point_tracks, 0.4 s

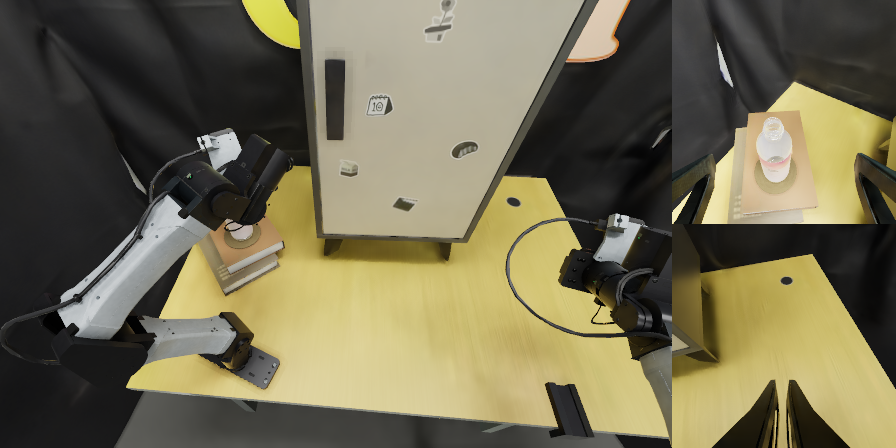R 451 64 582, 27 -24 93, 95 25 -21, 9. L -210 -92 624, -41 -35 84, 88 -38 27, 97. Camera 781, 0 -64 -77
0: (613.8, 285.6, 0.470)
1: (568.7, 256.3, 0.585)
2: (586.1, 260.5, 0.579)
10: (240.4, 194.7, 0.523)
11: (259.2, 168.4, 0.639)
12: (202.1, 188.5, 0.608)

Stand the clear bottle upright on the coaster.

0: (613.9, 285.6, 0.470)
1: (568.6, 256.4, 0.585)
2: (586.1, 260.6, 0.579)
10: (235.9, 196.3, 0.518)
11: (254.0, 170.1, 0.635)
12: (195.6, 190.2, 0.600)
